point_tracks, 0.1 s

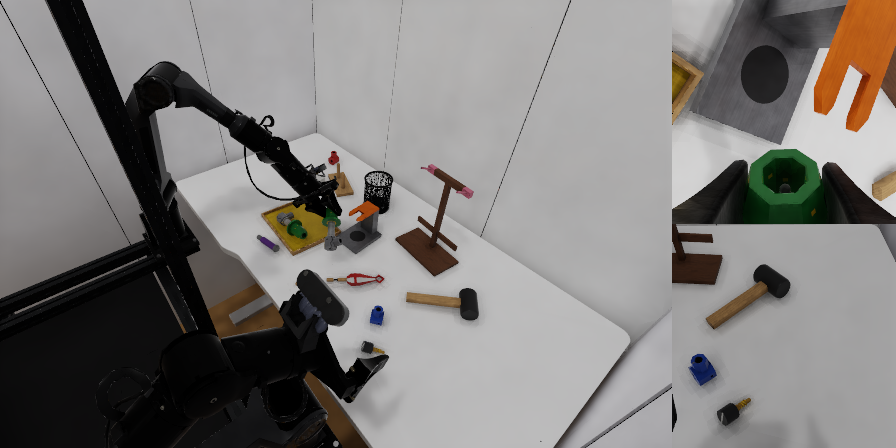R 24 152 495, 72 3 69, 58 53 -62, 100. L -8 -30 914, 63 64 44, 72 -28 -63, 30. Camera 696, 0 -75 -67
0: (282.4, 352.4, 0.411)
1: (329.0, 304.6, 0.532)
2: (381.8, 366.7, 0.457)
10: (301.3, 180.1, 0.861)
11: (339.9, 209.4, 0.898)
12: (326.0, 215.3, 0.930)

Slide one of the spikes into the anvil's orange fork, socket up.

10: (301.6, 183.8, 0.844)
11: (340.3, 210.4, 0.891)
12: (335.4, 212.1, 0.906)
